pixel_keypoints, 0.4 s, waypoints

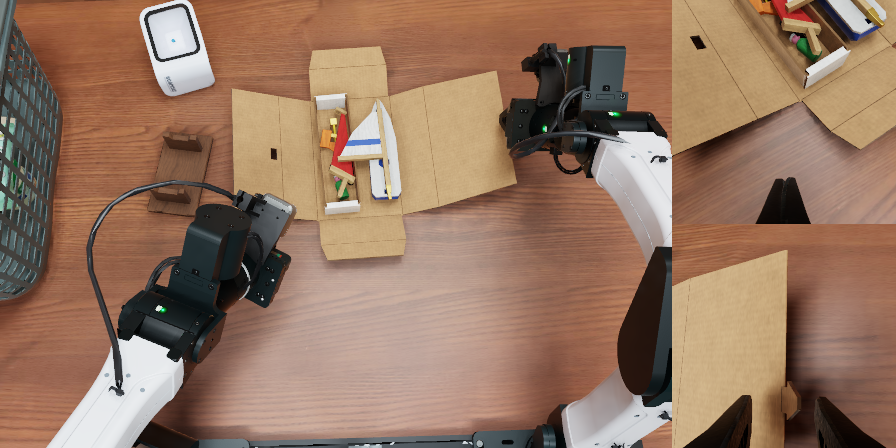R 257 -148 895, -22 -23 95, 98 -2 22, 30. L -86 26 815, 32 -32 89, 88 45 -15, 0. Camera 901, 0 -32 -95

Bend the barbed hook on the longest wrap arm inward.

R716357520654348518688350519 L391585500
